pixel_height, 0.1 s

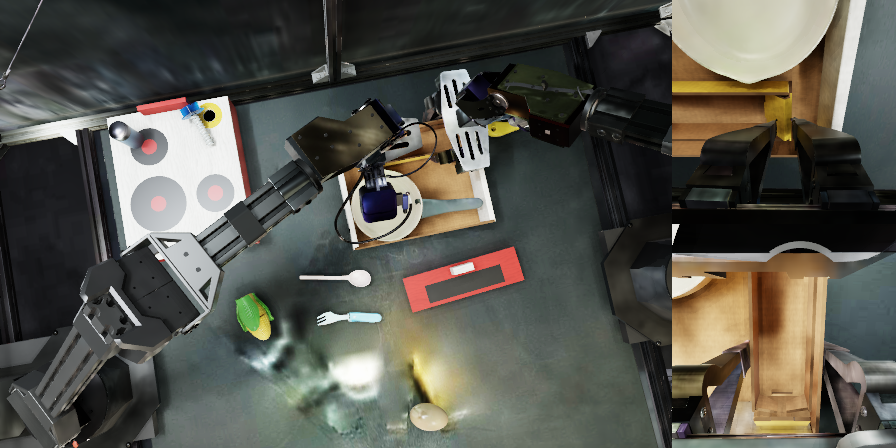R 162 745 196, -19 98 -3, -21 -1 98, 50. L 41 725 174, -1 100 8, -98 1 -19, 10. Camera 767, 0 100 7, 100 0 0

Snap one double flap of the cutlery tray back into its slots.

R434140012499501498495 L358152041499500501497
